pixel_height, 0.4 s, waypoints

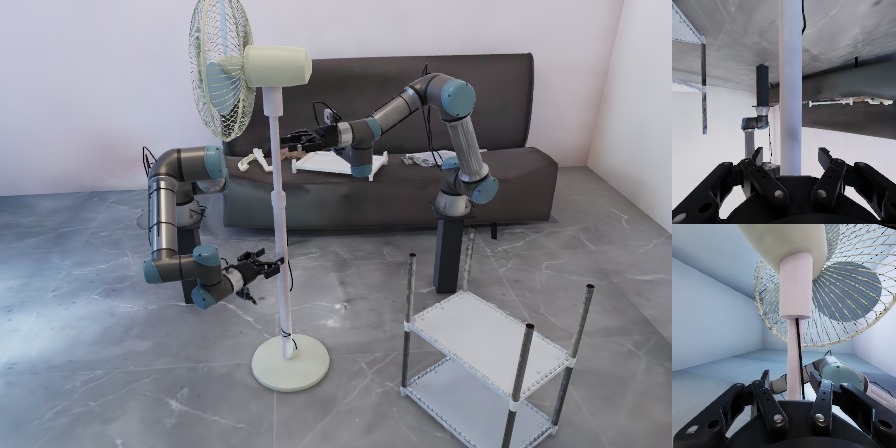R -166 617 1603, -91 0 -42, -42 0 91, 68. L -227 996 1557, 62 0 78, -78 -1 62, 87. Camera 1205, -1 49 87, 100 2 0

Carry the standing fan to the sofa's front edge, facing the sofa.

R270147589500500500499 L283249211499500500500
